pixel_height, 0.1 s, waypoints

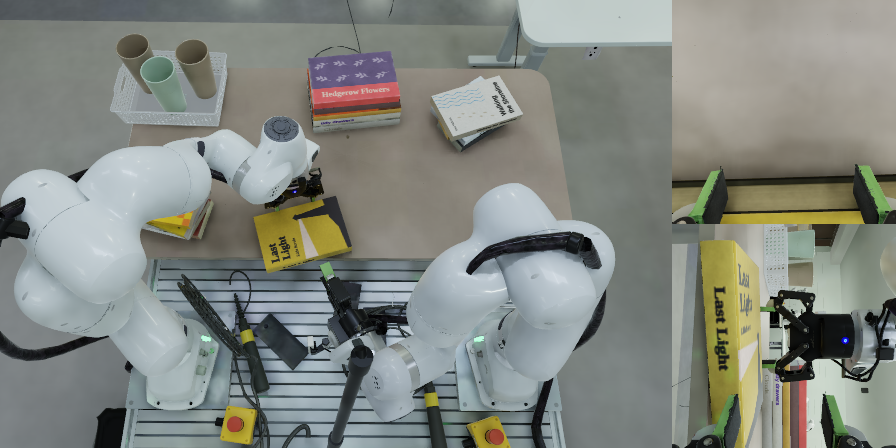R -25 1097 348, -47 2 88, 1 -100 3, 60. L -105 1156 551, 0 100 0, 96 0 28, 87. Camera 1171, 0 92 40, 100 0 0

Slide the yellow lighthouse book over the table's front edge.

R324278053498502501501 L295211014500494500501
